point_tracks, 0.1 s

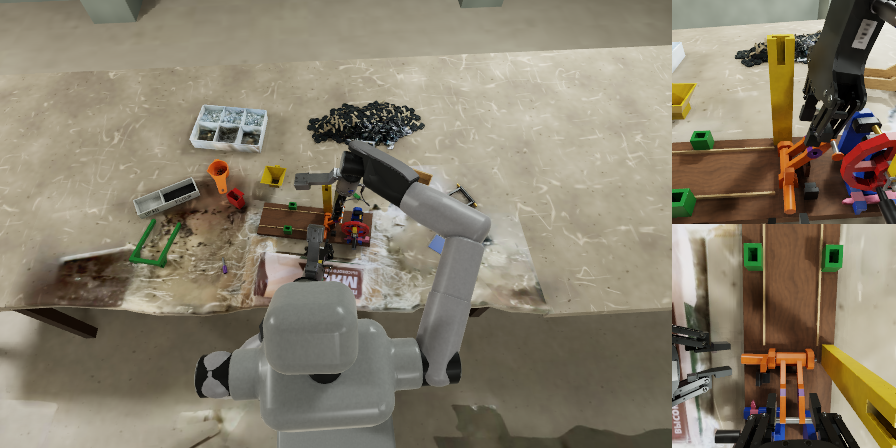R -4 -38 1213, -19 45 88, 12 -87 47, 31. L -44 59 1224, 12 -49 86, 99 12 -7, 22. Camera 1145, -1 -48 -88
0: (342.6, 191.7, 1.107)
1: (333.8, 218.7, 1.201)
2: (335.8, 204.8, 1.224)
10: (315.7, 265.0, 1.120)
11: (328.5, 243.6, 1.222)
12: (315.3, 242.0, 1.225)

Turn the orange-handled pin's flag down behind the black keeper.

0: (342.6, 191.7, 1.107)
1: (333.8, 218.6, 1.201)
2: (335.8, 204.9, 1.224)
10: (315.2, 268.1, 1.106)
11: (328.6, 246.0, 1.208)
12: (315.1, 244.4, 1.211)
